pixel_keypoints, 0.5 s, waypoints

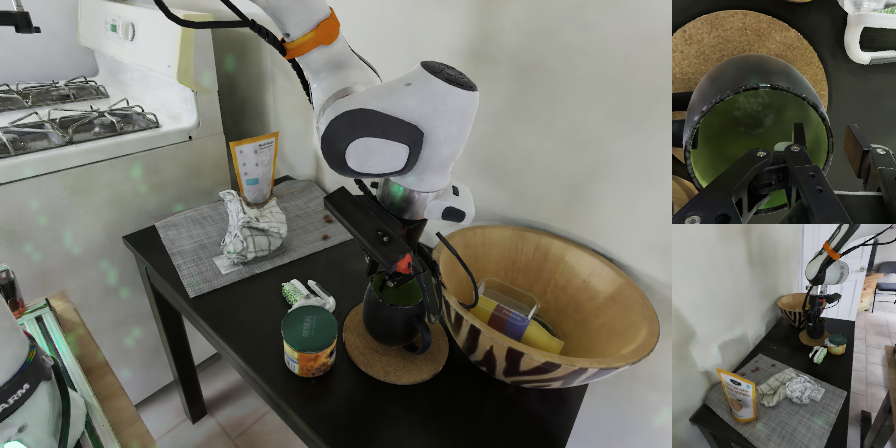R 73 91 623, -16 74 66, -57 -61 55, 35. Camera 513, 5 -84 -54

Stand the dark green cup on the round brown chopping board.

R555424404555548395518492437
